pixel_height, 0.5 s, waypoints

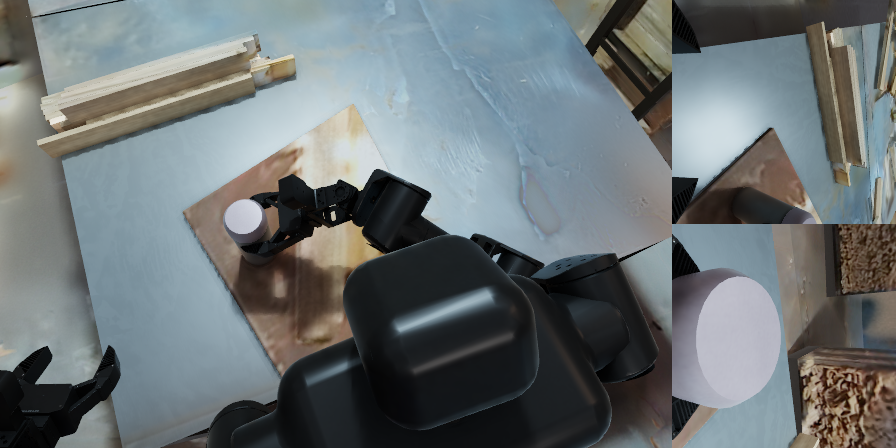R -184 895 322, -91 41 -12, -14 0 99, 71. L -396 774 88, 1 59 80, 100 -3 1, 94. Camera 1033, 0 94 35, 100 0 0

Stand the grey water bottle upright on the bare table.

R240222182500501499487
